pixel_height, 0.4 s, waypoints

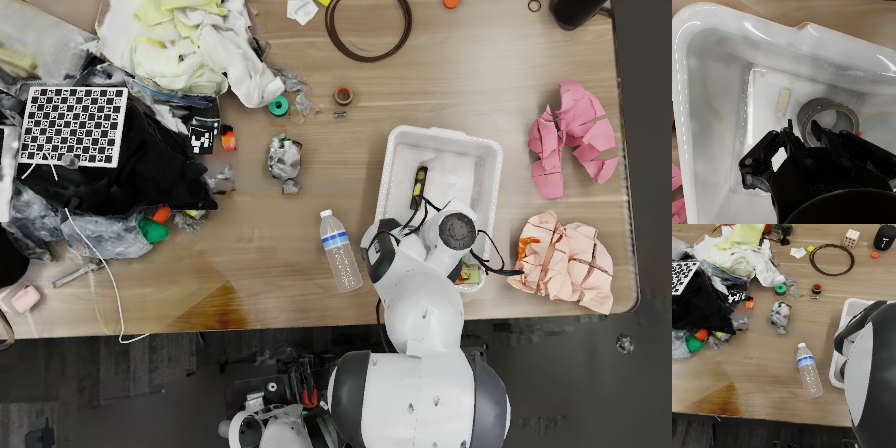R 207 1316 82, 0 100 0, -99 0 -10, 37. Camera 1352, 0 100 10, 100 0 0

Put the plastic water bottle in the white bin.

R416242104500501500550
